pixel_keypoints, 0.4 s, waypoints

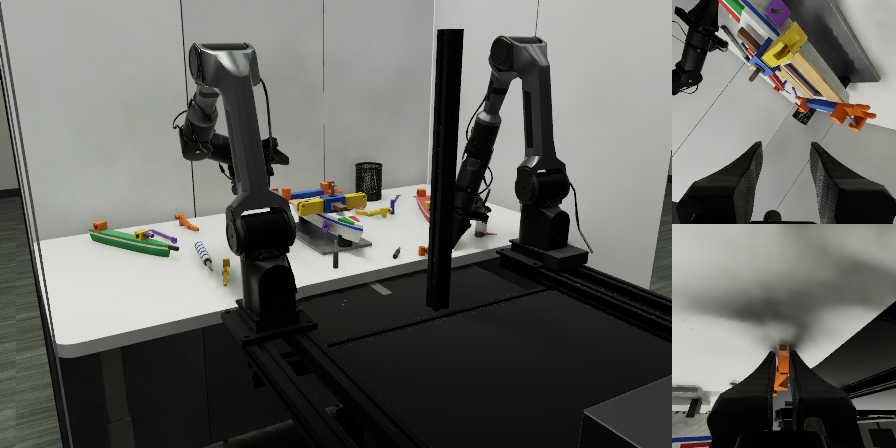R 257 41 1345, -34 93 -12, 72 18 -67, 10. L -133 -131 1327, 67 15 73, -71 43 56, 41. Camera 453, -1 -96 -29

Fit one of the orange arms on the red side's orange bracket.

R628443498607515497615517502 L399394500432424501451402498
